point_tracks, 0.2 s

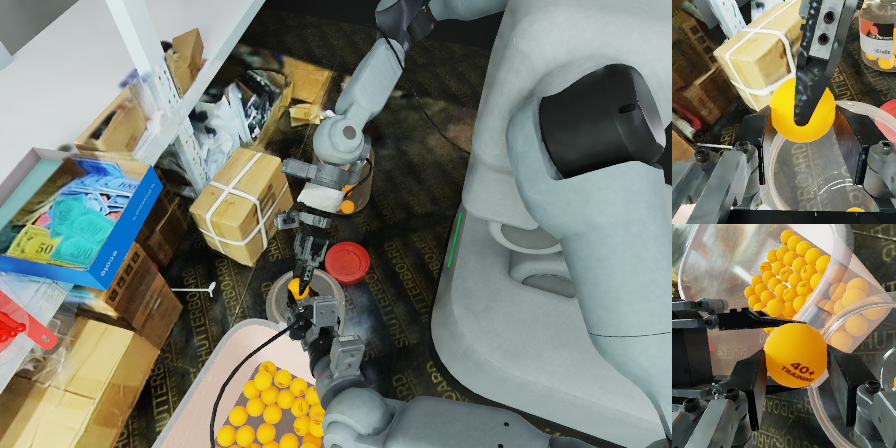R -73 124 803, -26 96 8, -37 -18 91, 37. L -73 131 801, -35 -52 78, 92 -4 39, 37. Camera 1023, 0 -57 -82
0: (314.4, 228.2, 0.793)
1: (303.0, 291.6, 0.777)
2: (294.8, 282.2, 0.829)
10: (318.4, 335.1, 0.707)
11: (312.8, 289.0, 0.812)
12: (284.9, 292.0, 0.790)

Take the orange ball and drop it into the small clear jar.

0: (314.7, 228.9, 0.793)
1: (303.0, 291.9, 0.779)
2: (295.3, 283.3, 0.827)
10: (318.4, 334.9, 0.707)
11: (316.4, 288.5, 0.815)
12: (281.1, 292.4, 0.787)
